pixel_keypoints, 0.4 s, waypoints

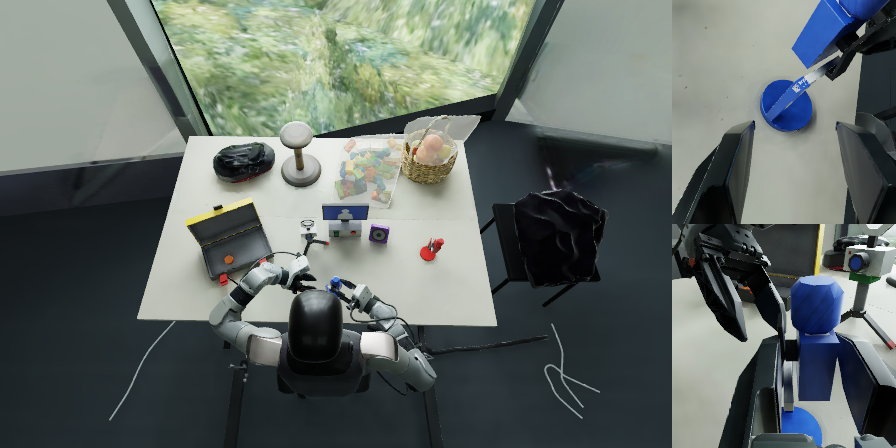R 3 195 1129, -82 -49 29, 57 -72 40, 28. L -66 197 1150, 82 28 50, 24 63 -74, 44. Camera 1193, 0 -47 -88

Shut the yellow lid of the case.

R533624509499597514502590504 L447579500482604497478578503
